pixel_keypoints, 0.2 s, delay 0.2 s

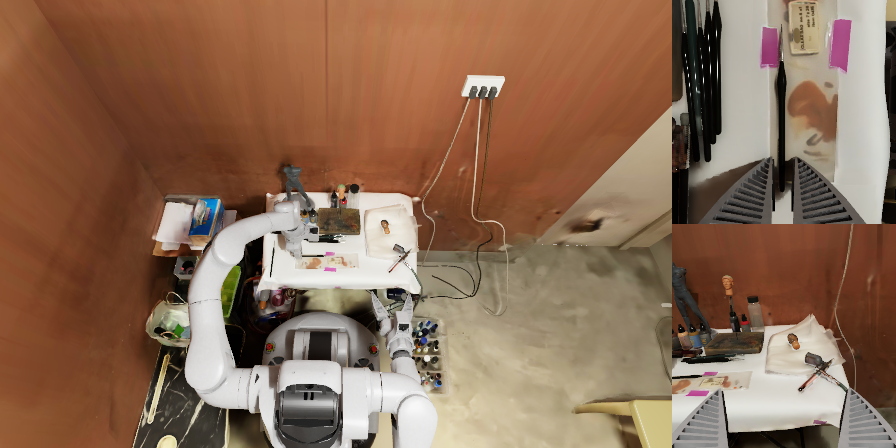R 193 254 1300, -1 -59 81, 100 4 5, 119. L -152 129 1532, 3 53 85, 0 85 -53, 19. Camera 1391, 2 -52 -85

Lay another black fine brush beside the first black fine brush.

L460525502464550504464542500
